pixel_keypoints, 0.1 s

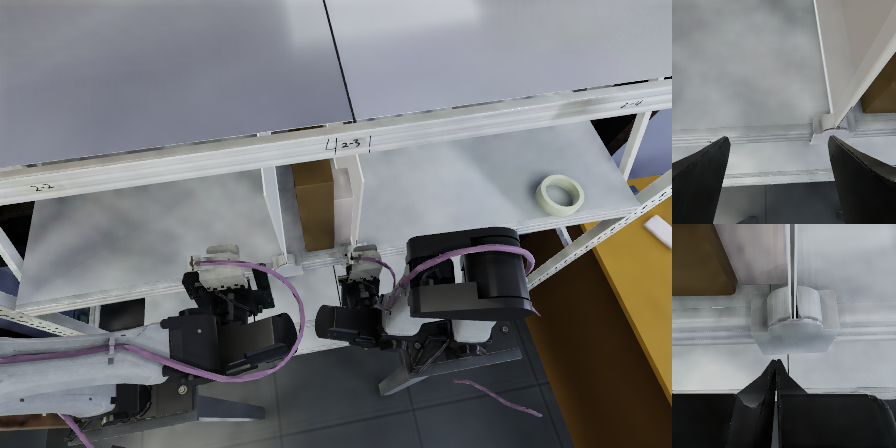R 34 103 863, -17 -66 73, 99 -13 11, 0. L -174 87 699, -12 -70 70, 99 -11 6, 74. Camera 808, 0 -44 -90

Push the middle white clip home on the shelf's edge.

R532630517518564517527562515 L399663500428568500378578500
